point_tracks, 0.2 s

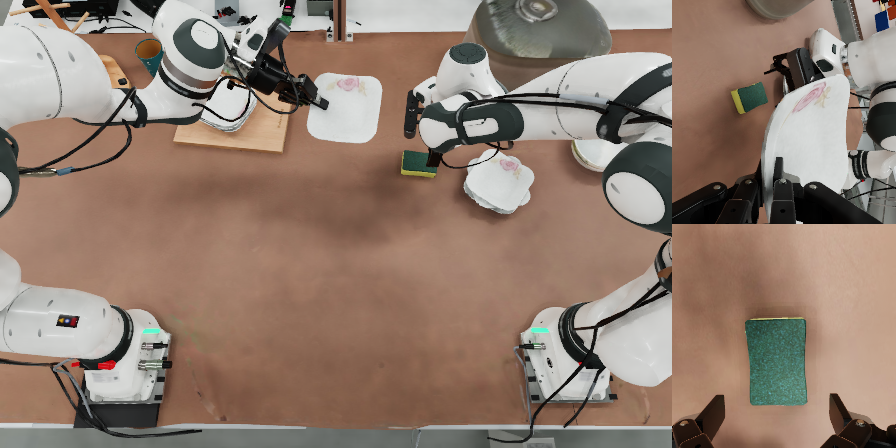R 259 -197 1092, 1 37 93, 15 -92 37, 89. L -32 -267 892, 82 32 47, 48 5 -88, 10. Camera 1032, -1 -36 -93
0: (440.9, 125.5, 0.980)
1: (429.5, 169.2, 1.072)
2: (432.0, 135.4, 1.112)
10: (273.3, 78.5, 0.836)
11: (324.6, 103.3, 0.879)
12: (318.6, 106.2, 0.906)

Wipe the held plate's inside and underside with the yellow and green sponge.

0: (440.8, 126.9, 0.979)
1: (429.8, 170.1, 1.072)
2: (431.4, 135.8, 1.110)
10: (274.5, 78.2, 0.838)
11: (324.6, 103.3, 0.885)
12: (320.6, 105.3, 0.903)
